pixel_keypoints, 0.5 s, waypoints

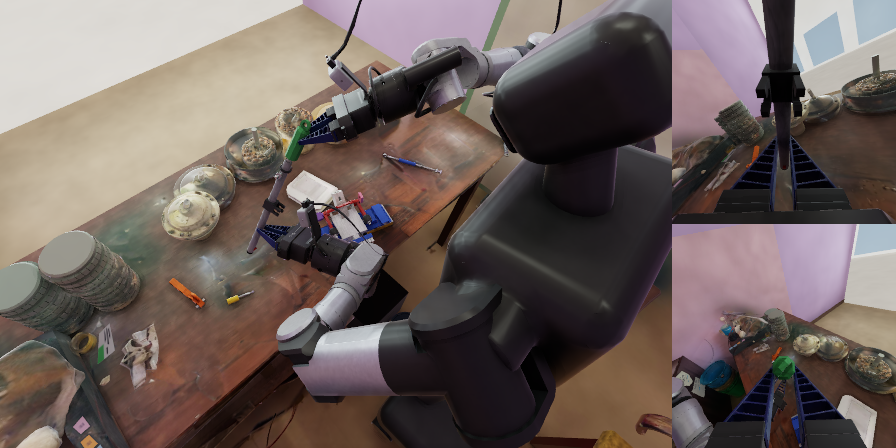R -69 -177 705, -94 32 15, -12 -70 71, 27. L -184 11 864, -90 -38 23, 40 -45 80, 18. Camera 910, 0 -53 -85

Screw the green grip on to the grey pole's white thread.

R519344507464380520464372493 L469534500429503492425509508
